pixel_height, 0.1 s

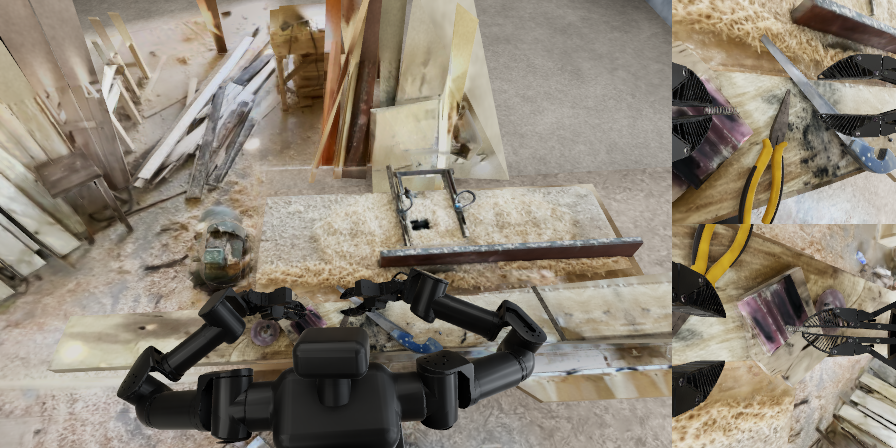R -1 1210 491, -72 69 8, -5 -17 98, 39. L -149 1227 471, 63 77 13, 5 13 -99, 7. Camera 1317, -2 83 56, 100 3 0

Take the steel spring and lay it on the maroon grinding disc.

R350304111500500500501 L292315092498500505493
